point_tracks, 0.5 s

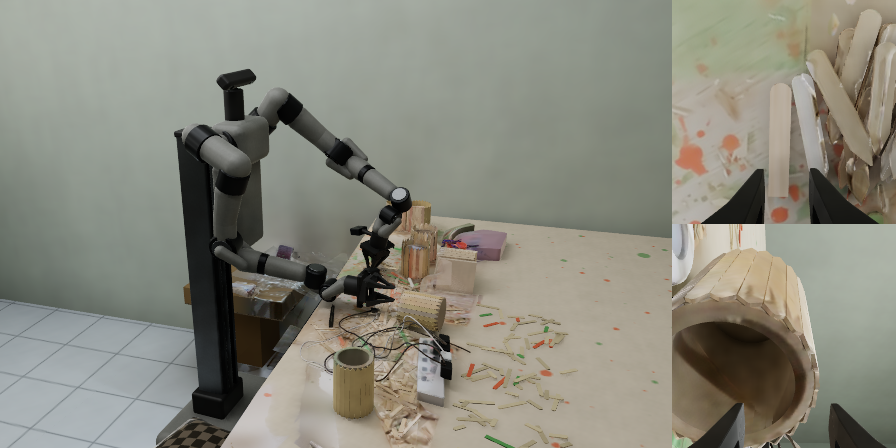R 154 195 1732, 91 15 -39, 0 -94 -34, 36. L 117 139 2010, -18 83 53, 72 -26 65, 19. Camera 857, 0 -94 -34
0: (351.6, 285.5, 1.779)
1: (390.4, 302.3, 1.742)
2: (391.1, 284.5, 1.722)
10: (379.8, 236.4, 1.947)
11: (375.9, 264.9, 2.023)
12: (367.9, 268.5, 1.998)

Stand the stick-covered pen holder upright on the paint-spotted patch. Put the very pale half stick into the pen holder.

0: (352.2, 285.1, 1.777)
1: (391.1, 301.9, 1.739)
2: (391.6, 283.9, 1.720)
10: (379.5, 236.0, 1.945)
11: (375.9, 264.8, 2.020)
12: (367.7, 268.4, 1.994)
